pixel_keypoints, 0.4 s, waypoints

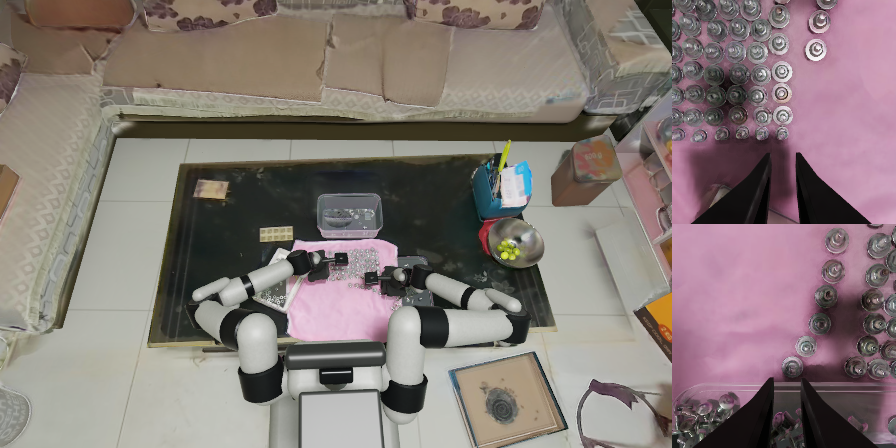R 166 229 1368, -33 48 81, -6 -87 49, 19. L -38 175 1378, 31 44 85, 10 87 -49, 17. Camera 1345, 1 -49 -87

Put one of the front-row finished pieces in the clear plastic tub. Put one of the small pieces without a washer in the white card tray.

R561580514546609510545590514 L479561522493588519491569522
